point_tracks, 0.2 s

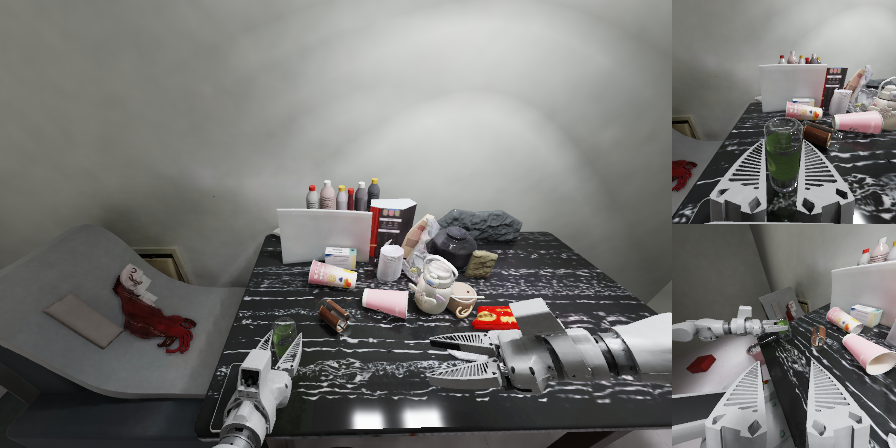R 197 266 483, -85 28 45, 38 -27 89, 84. L -128 288 618, 10 -22 97, 99 7 -8, 63. Base. Camera 676, 0 -84 -54
0: (507.2, 356.6, 0.429)
1: (435.9, 381.4, 0.437)
2: (436.8, 340.8, 0.529)
10: (267.6, 378.1, 0.502)
11: (301.3, 340.3, 0.615)
12: (269.1, 336.7, 0.622)
base: (0.000, 0.000, 0.000)

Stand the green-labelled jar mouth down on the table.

0: (507.1, 356.7, 0.429)
1: (435.8, 381.9, 0.436)
2: (436.7, 340.6, 0.530)
10: (266.4, 387.5, 0.498)
11: (300.0, 347.8, 0.611)
12: (269.0, 344.3, 0.618)
base: (0.000, 0.000, 0.001)
